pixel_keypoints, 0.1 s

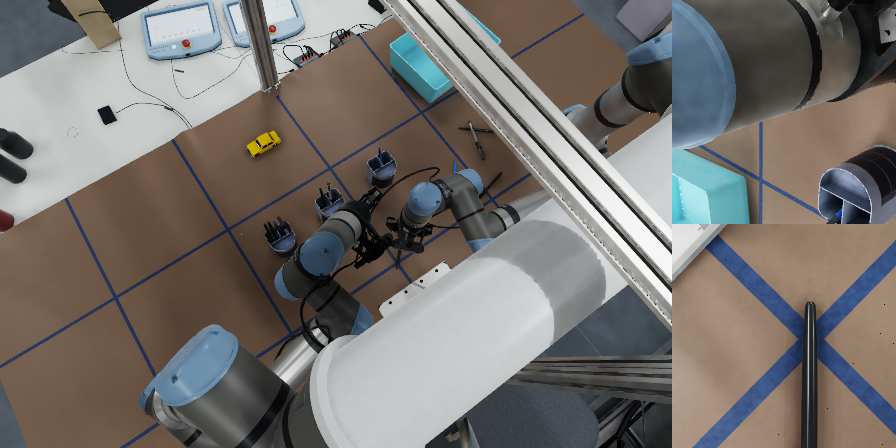R 214 30 1347, 0 30 95, -97 -21 7, 32. L 86 -68 1070, 37 -42 83, -59 58 55, 32. Camera 1361, 0 -30 -95

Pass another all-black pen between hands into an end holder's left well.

R573505508577525507557519507 L519488500529467498540450502
